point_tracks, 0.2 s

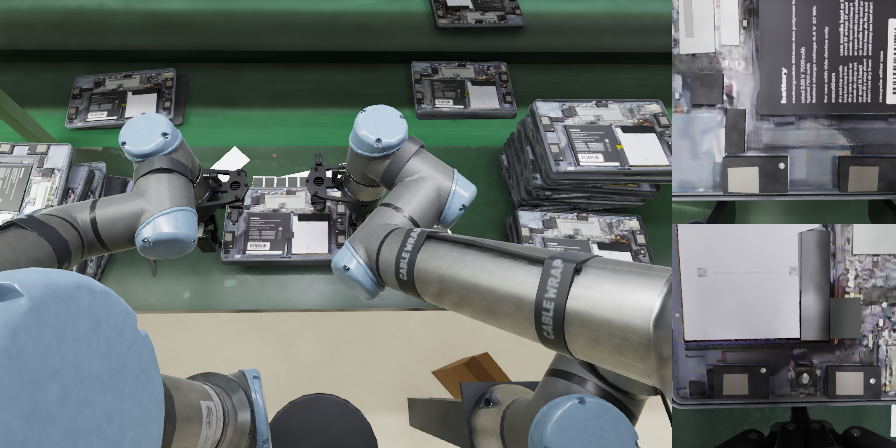R 37 -2 794, -7 41 91, -1 -91 41, 0. L -242 6 797, 5 41 91, 2 91 -41, 88. Camera 761, 1 -41 -91
0: (360.9, 196.0, 0.685)
1: (353.5, 227.6, 0.790)
2: (353.2, 219.0, 0.798)
10: (200.7, 200.6, 0.688)
11: (219.2, 250.8, 0.775)
12: (224.6, 204.3, 0.819)

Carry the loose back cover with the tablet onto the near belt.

0: (358.5, 183.7, 0.692)
1: (350.7, 216.7, 0.796)
2: (350.4, 208.3, 0.805)
10: (204.6, 188.6, 0.698)
11: (223.0, 239.4, 0.785)
12: (228.1, 194.2, 0.829)
